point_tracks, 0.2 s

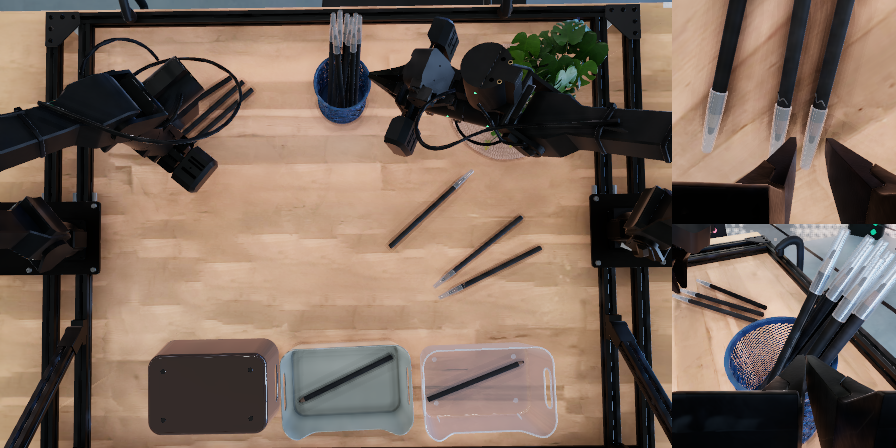R 59 -212 737, -84 -34 42, 39 -92 4, 0. L -268 -122 834, 0 5 100, 78 63 -3, 15. Camera 859, -1 -4 -100
0: (454.3, 97.1, 0.686)
1: (373.8, 84.1, 0.736)
2: (379.1, 71.6, 0.737)
10: (145.3, 133.3, 0.714)
11: (180.7, 156.4, 0.834)
12: (164.6, 143.2, 0.835)

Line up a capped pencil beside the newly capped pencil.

0: (454.4, 97.1, 0.687)
1: (373.8, 84.3, 0.736)
2: (379.2, 71.4, 0.737)
10: (142.7, 124.7, 0.710)
11: (181.8, 144.3, 0.829)
12: (161.3, 140.6, 0.830)
